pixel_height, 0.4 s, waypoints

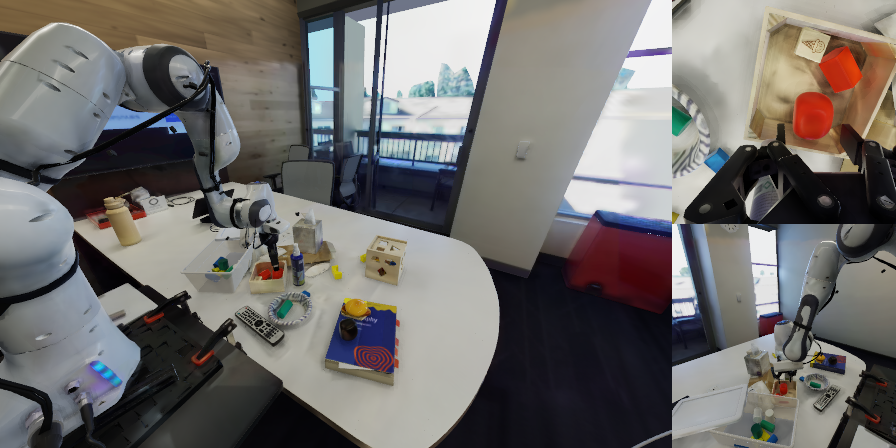R -251 558 784, 5 100 1, -31 0 95, 57. Camera 643, 0 43 90, 100 1 0

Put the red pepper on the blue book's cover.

R277274036499498504501
